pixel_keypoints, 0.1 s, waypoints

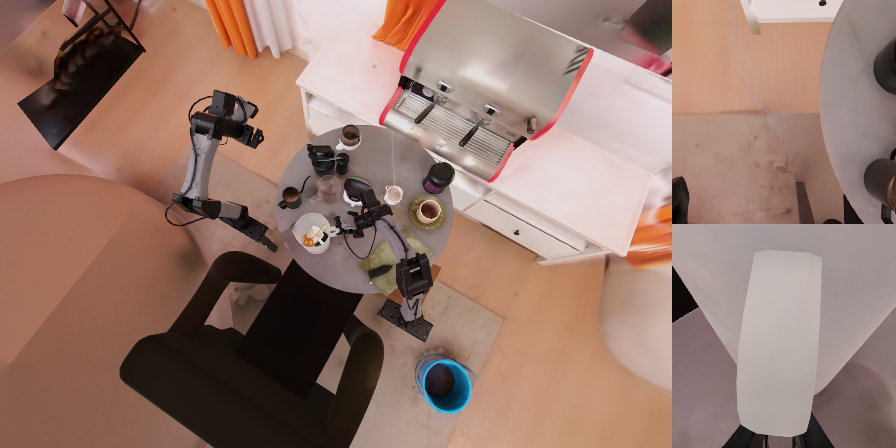R 11 29 1162, -79 33 52, -23 -94 24, 15. L -312 -332 1068, 23 -19 95, 87 48 -12, 98. Camera 1263, 0 -25 -97

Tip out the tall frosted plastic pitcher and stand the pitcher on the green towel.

R529495488503514489502507485 L396358500
